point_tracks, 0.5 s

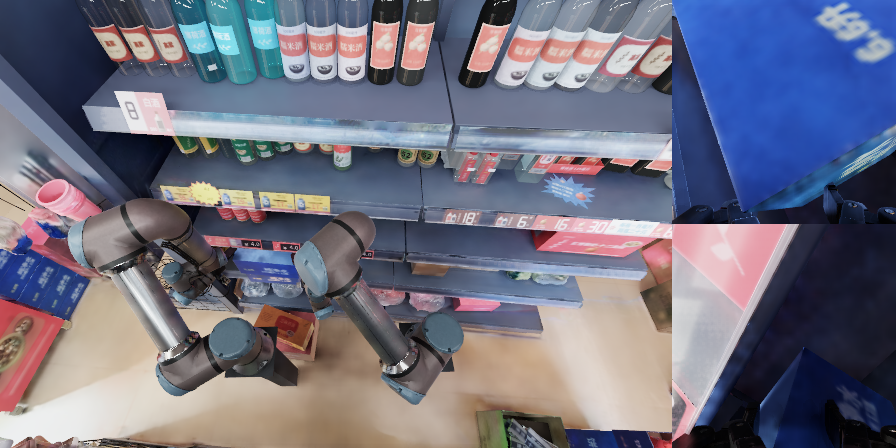R -164 111 1279, -40 -74 54, 50 31 80, 55. L -431 89 1299, 57 -66 49, -41 29 86, 54. Camera 729, -2 -55 -83
0: (308.0, 272.0, 1.214)
1: (293.1, 247.1, 1.248)
2: (303.5, 251.3, 1.309)
10: (218.6, 263.6, 1.240)
11: (238.2, 245.8, 1.331)
12: (240.3, 242.0, 1.267)

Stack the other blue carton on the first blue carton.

0: (306.5, 270.5, 1.216)
1: (291.8, 245.6, 1.250)
2: (302.0, 249.6, 1.310)
10: (219.1, 262.1, 1.246)
11: (238.9, 244.3, 1.335)
12: (240.7, 240.7, 1.270)
